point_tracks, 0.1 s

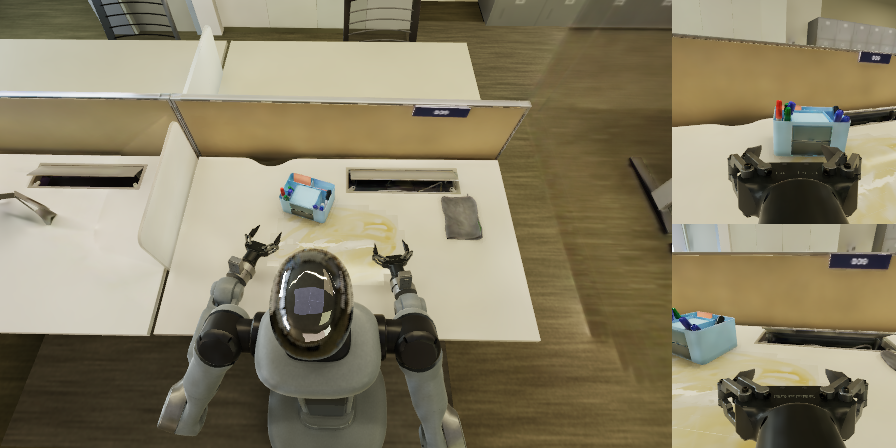R 196 64 1332, -12 -70 71, 99 -11 5, 102. L -248 19 1340, 35 -70 63, 93 29 -20, 90. Camera 1301, 0 -48 -88
0: (395.8, 266.2, 1.247)
1: (372.2, 243.0, 1.328)
2: (404.2, 239.3, 1.335)
10: (254.5, 252.8, 1.265)
11: (283.4, 233.4, 1.329)
12: (257.3, 224.8, 1.351)

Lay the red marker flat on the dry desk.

10: (249.8, 244.6, 1.284)
11: (280.2, 228.1, 1.340)
12: (259.1, 217.7, 1.366)
